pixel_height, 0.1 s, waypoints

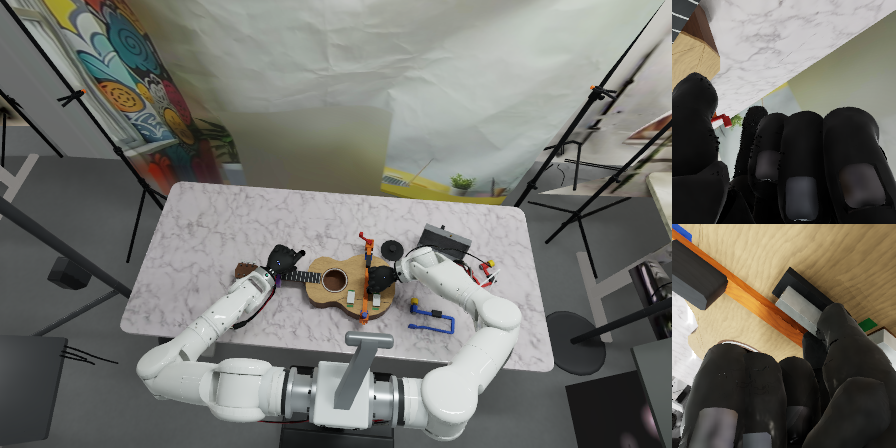R 151 1325 486, -3 97 -26, 99 0 -12, 4, tips 29 -147 201, 33 -142 181, 12 -122 113, 25 -126 115, 25 -115 98. L -146 1254 564, 43 88 18, 31 -34 89, 34, tips -19 146 192, -7 180 196, -9 130 109, -4 126 98, 9 126 85. Camera 1416, 0 87 50, 100 0 0

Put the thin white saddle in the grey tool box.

R376286115500499500496t500500500 L295261162500500500502t501500500i501499500r500500500
